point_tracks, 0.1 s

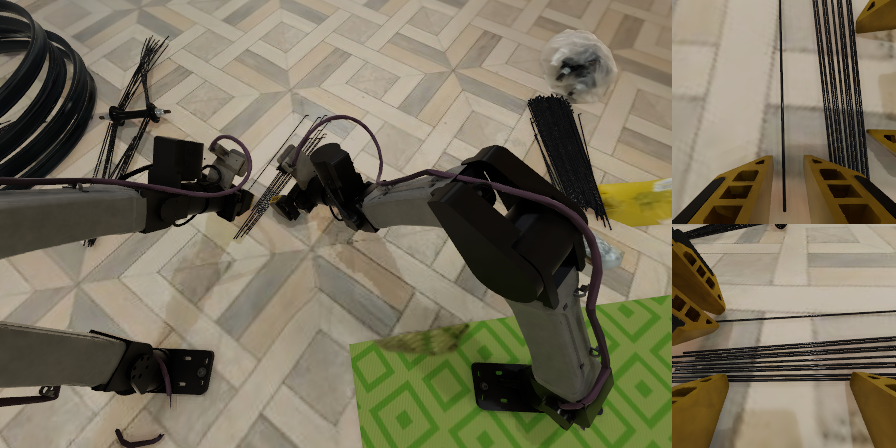R -109 -93 635, -75 -22 62, 51 -79 34, 94. L -212 -67 619, 30 -16 94, 88 43 -21, 23. Camera 553, -1 -40 -91
0: (326.8, 191.6, 0.560)
1: (274.4, 202.7, 0.615)
2: (302.7, 166.3, 0.654)
10: (201.7, 198.1, 0.506)
11: (250.0, 198.4, 0.614)
12: (234.8, 190.7, 0.623)

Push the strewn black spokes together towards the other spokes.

0: (326.9, 191.5, 0.561)
1: (274.5, 202.7, 0.615)
2: (302.7, 166.2, 0.654)
10: (204.1, 199.2, 0.516)
11: (251.4, 197.5, 0.623)
12: (236.3, 189.8, 0.632)
